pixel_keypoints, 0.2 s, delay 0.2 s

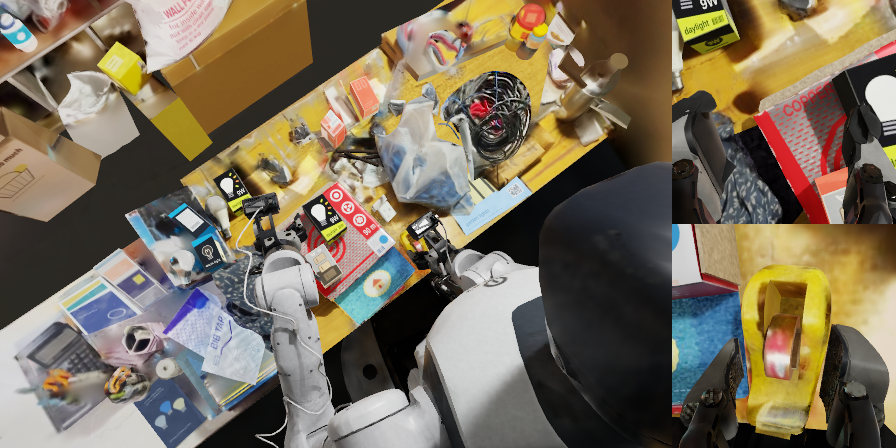R 208 59 1101, -44 -21 87, 80 -54 27, 51. L -127 -1 971, -17 -49 86, 96 -26 4, 73. Camera 1129, -1 -21 -98

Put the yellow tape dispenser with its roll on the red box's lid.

R615555469576543474591526469 L447543500466490500423509500
